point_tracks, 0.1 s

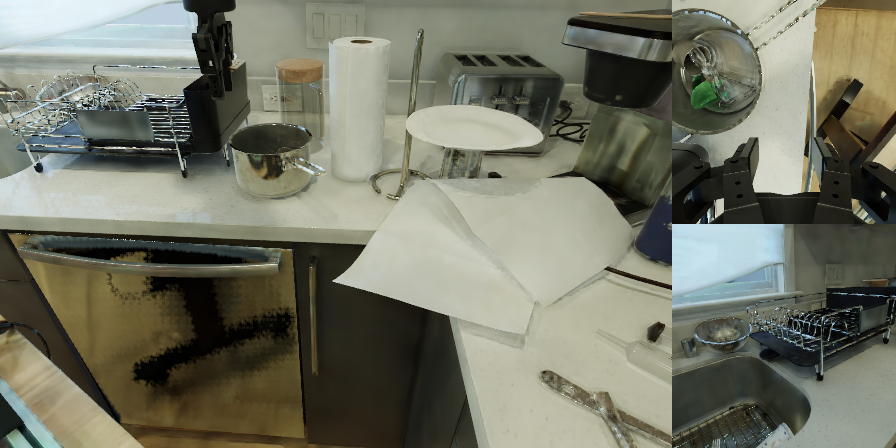R -187 -227 649, -1 83 56, -1 56 -83, 42. Camera 423, 0 -82 -57
0: (209.2, 0.5, 0.581)
1: (226.2, 79.6, 0.675)
2: (216.6, 89.9, 0.623)

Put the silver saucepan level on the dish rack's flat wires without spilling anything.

0: (245.9, 22.0, 0.626)
1: (258.7, 93.1, 0.720)
2: (249.3, 104.1, 0.669)
